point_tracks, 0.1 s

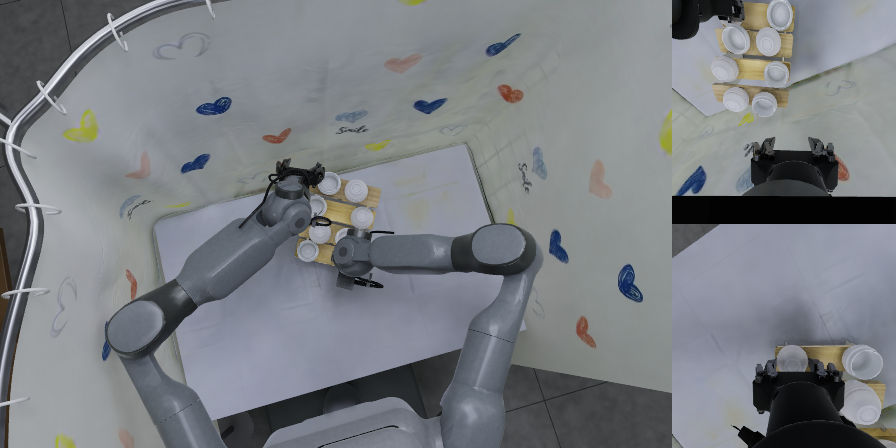R 43 103 1523, 2 11 99, -98 -22 4, 63. L -80 -152 1336, 8 -42 90, -99 -13 2, 69. Camera 1587, 0 -19 -98
0: (351.6, 258.7, 1.403)
1: (365.5, 263.8, 1.521)
2: (336.8, 257.4, 1.524)
10: (296.8, 179.3, 1.227)
11: (285.9, 160.3, 1.337)
12: (321.7, 164.9, 1.335)

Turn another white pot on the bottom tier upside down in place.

0: (351.6, 258.9, 1.403)
1: (367.8, 264.9, 1.520)
2: (334.5, 257.4, 1.524)
10: (296.4, 178.7, 1.227)
11: (285.6, 159.8, 1.336)
12: (321.2, 164.2, 1.334)
